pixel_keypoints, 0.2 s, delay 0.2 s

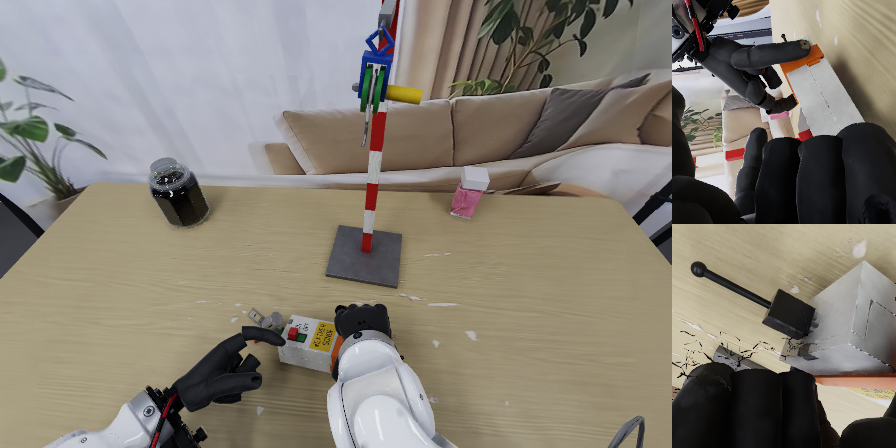R 42 224 564, -26 63 73, -26 68 -68, 75, tips -18 -83 212, 2 -189 207, -4 -128 129, 4 -129 100, 23 -132 101. L -103 221 467, 96 -14 -26, 21 -32 93, 60, tips -36 120 201, -19 195 196, -21 139 96, -6 135 87, 10 128 81. Camera 621, -1 -68 -74

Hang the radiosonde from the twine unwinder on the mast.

R546632506526658476520697526t500500500i500500500 L373753483445696511426746492t500500500i500500500
